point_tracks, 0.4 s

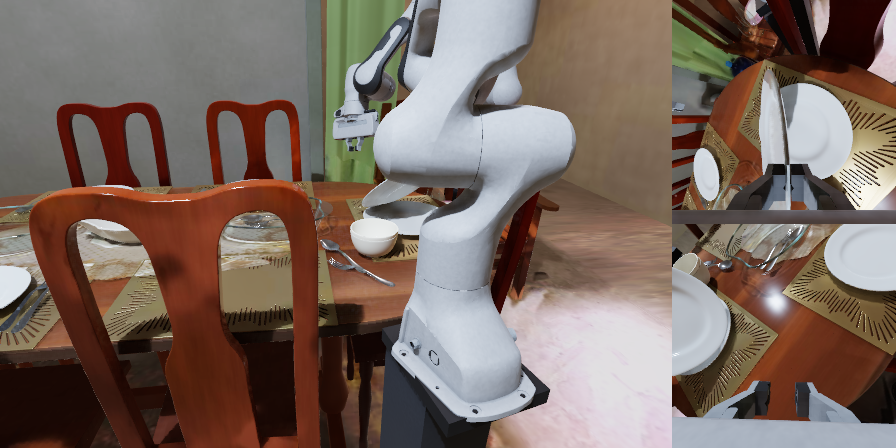R 66 -273 1371, -4 100 7, -68 -8 73, 22. L 251 -170 1025, -28 67 69, 54 70 -47, 4. Camera 465, 0 -91 -40
0: (356.0, 114.2, 1.363)
1: (358.6, 147.8, 1.356)
2: (350.2, 148.5, 1.386)
10: (450.9, 122.8, 0.943)
11: (432.2, 163.6, 1.020)
12: (426.4, 158.0, 1.031)

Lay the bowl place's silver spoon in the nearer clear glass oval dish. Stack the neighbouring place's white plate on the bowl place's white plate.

0: (356.0, 114.2, 1.363)
1: (358.7, 147.7, 1.355)
2: (350.1, 148.5, 1.387)
10: (467.9, 156.6, 0.927)
11: (443.8, 191.8, 1.012)
12: (439.2, 186.3, 1.019)
